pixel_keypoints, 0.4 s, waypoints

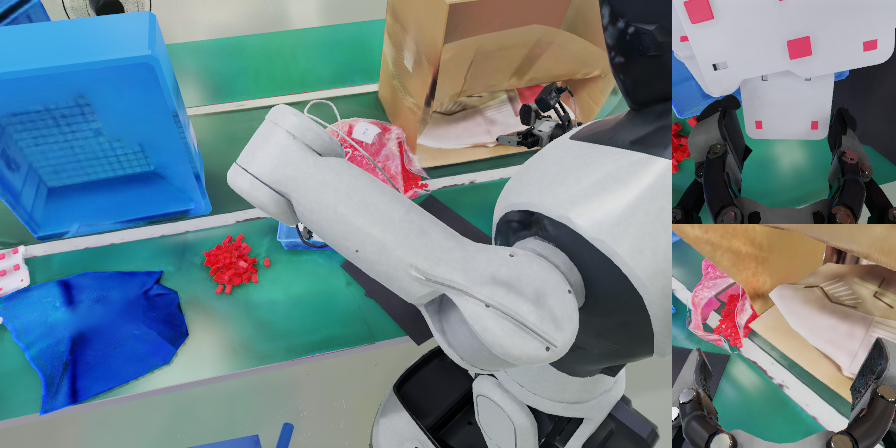R 420 -244 1122, -77 -33 54, 61 -64 47, 120. L -18 21 1069, 5 30 95, 97 19 -11, 71. Camera 976, 0 -59 -81

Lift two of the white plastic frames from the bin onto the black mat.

L534537470550566468525550474
